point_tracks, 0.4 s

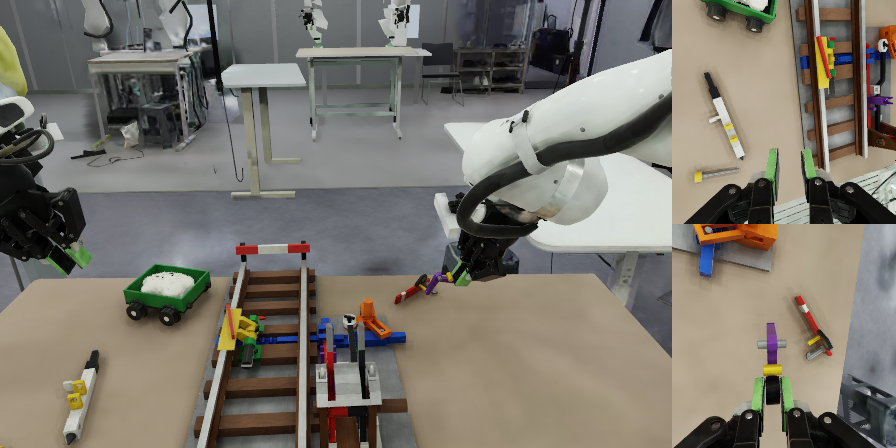R 225 93 882, -34 73 60, -16 -67 72, 12. L -342 48 644, 41 72 56, 91 -37 -20, 20. Camera 557, -1 -90 -43
0: (497.8, 227.4, 0.810)
1: (465.3, 282.9, 0.871)
2: (459.0, 269.3, 0.894)
10: (0.5, 191.5, 0.577)
11: (85.7, 255.7, 0.640)
12: (61.2, 266.6, 0.648)

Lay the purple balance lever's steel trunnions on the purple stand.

0: (469.3, 223.5, 0.775)
1: (442.5, 280.7, 0.840)
2: (435.7, 272.2, 0.853)
10: (0.5, 191.5, 0.578)
11: (85.7, 255.8, 0.640)
12: (61.2, 266.6, 0.648)
